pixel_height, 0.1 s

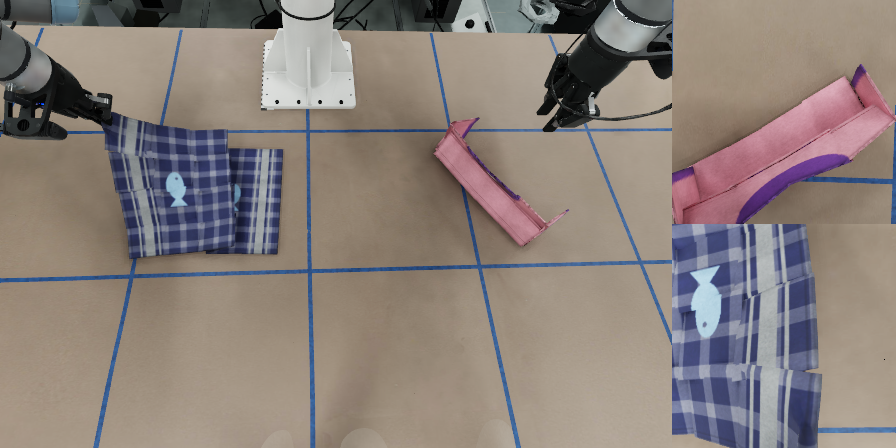R -435 602 495, 7 95 30, -100 6 4, 11. L 419 512 457, 0 100 0, 4 0 -100, 37. Camera 809, 5 91 41, 100 -5 0

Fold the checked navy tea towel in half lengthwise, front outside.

R079129142488485499489 L548119297
